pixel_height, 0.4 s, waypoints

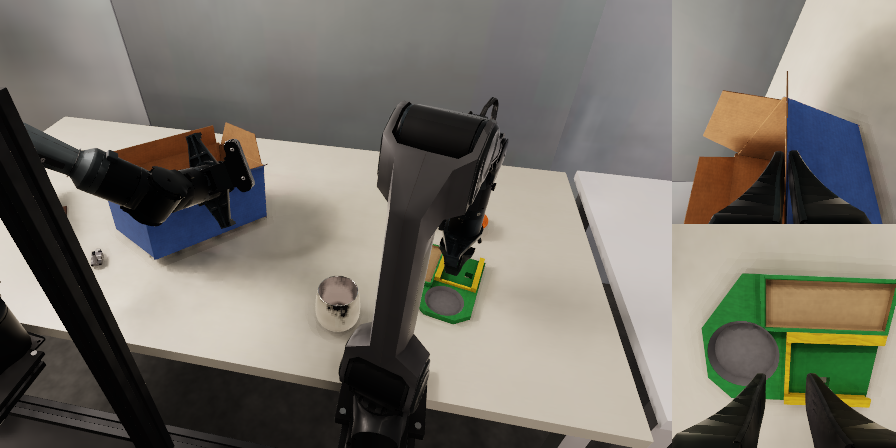R 210 561 573, 0 100 -2, 40 2 92, 28. L -188 473 703, 25 42 87, 33 81 -49, 3. Camera 630, 1 64 77, 100 -1 0

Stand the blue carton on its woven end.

R454261070500500500501 L234178157505498498497
